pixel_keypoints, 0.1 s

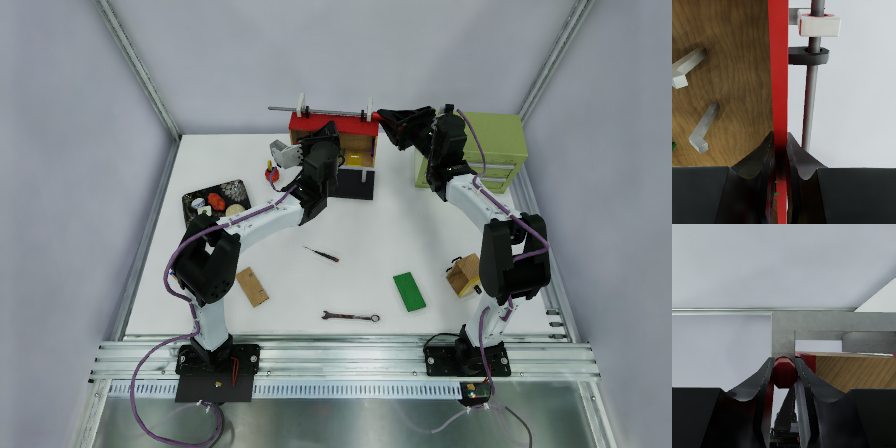R 118 -265 887, -52 -73 44, 1 50 86, 18. L -18 -241 899, -16 -83 53, -1 -54 -84, 8. Camera 951, -1 -51 -86

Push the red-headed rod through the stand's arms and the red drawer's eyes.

R577384503549331511548340493 L500408500493350504493359496
